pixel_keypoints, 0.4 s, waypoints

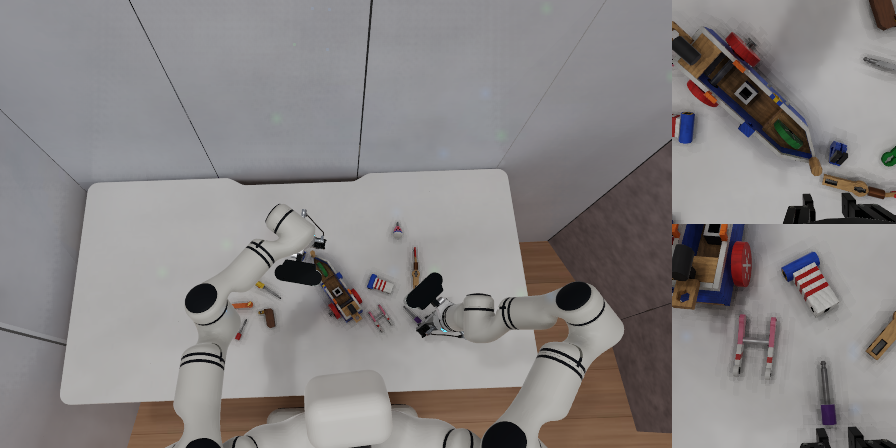R 225 248 1303, -13 23 96, 74 -63 25, 21. L -63 50 1293, 9 14 99, -98 -16 12, 30. Camera 1350, 0 -34 -94

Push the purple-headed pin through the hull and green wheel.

R601642510579655508592636510 L467522500466527500484532500
